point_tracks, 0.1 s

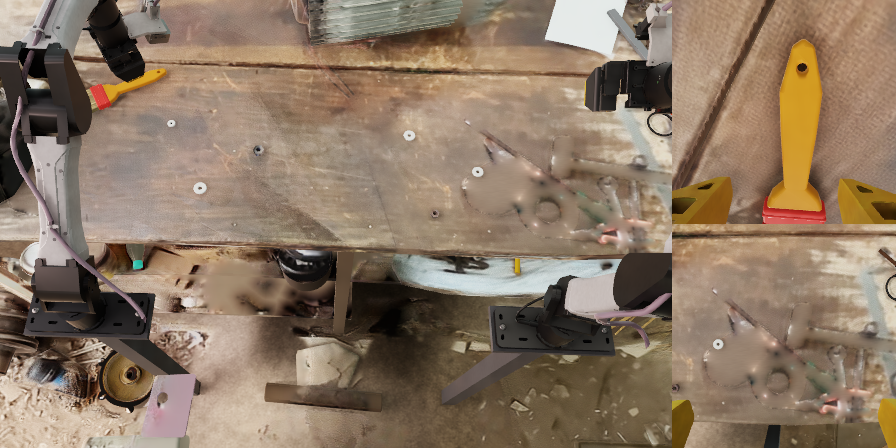R 428 -188 854, -1 -9 100, 100 0 2, 94. L -414 -318 1167, -2 36 93, 50 81 -30, 52. Camera 1011, 2 -40 -92
0: (680.9, 81.9, 0.734)
1: (592.4, 94.0, 0.853)
2: (670.4, 94.7, 0.854)
10: (106.6, 22.3, 1.055)
11: (134.5, 76.9, 1.156)
12: (120.4, 50.2, 1.178)

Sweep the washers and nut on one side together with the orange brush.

10: (108.5, 21.3, 1.057)
11: (135.7, 75.9, 1.158)
12: (121.9, 49.5, 1.180)
